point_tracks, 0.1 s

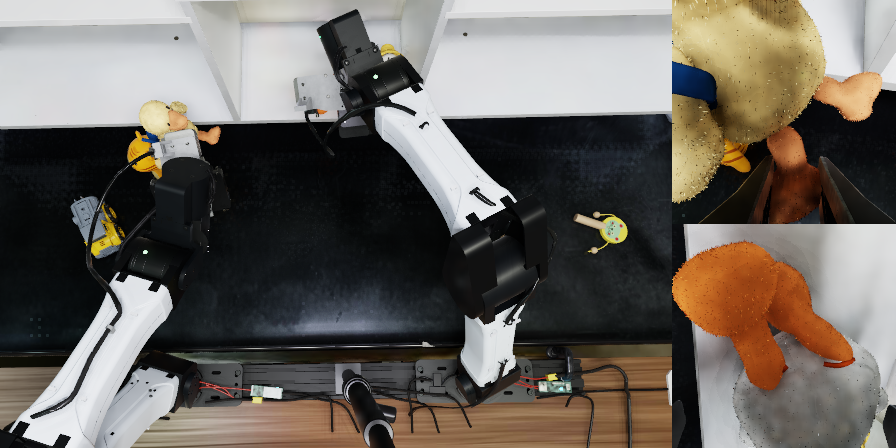R 29 -225 814, -6 -28 96, -10 -95 -29, 92. L -224 -94 768, -16 -62 77, 98 -17 6, 21. Camera 880, 1 -25 -97
0: (360.9, 91.7, 0.699)
1: (356.2, 123.9, 0.830)
2: (349.9, 55.4, 0.798)
10: (189.6, 210.2, 0.676)
11: (208.2, 162.9, 0.770)
12: (182.6, 167.1, 0.767)

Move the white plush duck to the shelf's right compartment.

0: (361.0, 78.2, 0.722)
1: (358.8, 113.5, 0.852)
2: (348.4, 47.1, 0.823)
10: (165.0, 160.9, 0.663)
11: (185.9, 119.9, 0.757)
12: (173.0, 120.9, 0.756)
